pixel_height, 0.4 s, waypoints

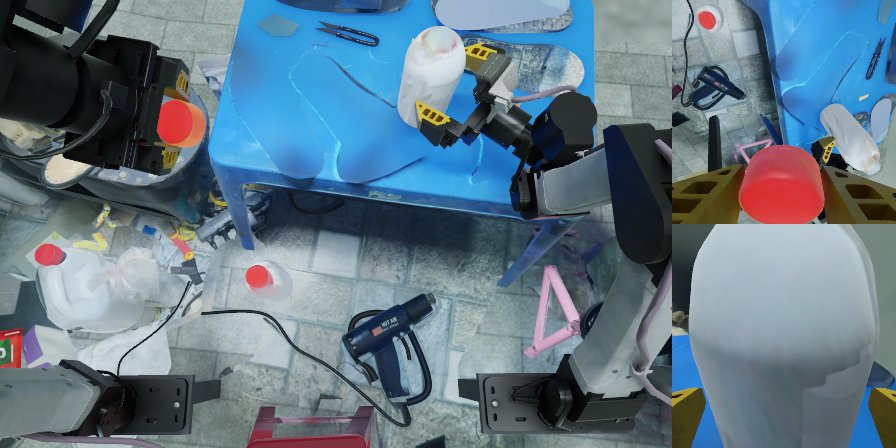R 145 603 395, -78 -2 63, 62 -13 77, 93. L -163 402 223, 25 92 30, 23 -36 90, 42. Camera 1223, -2 96 29, 100 2 0

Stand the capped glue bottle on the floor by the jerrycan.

R429075615500501500501 L172122821500500500488
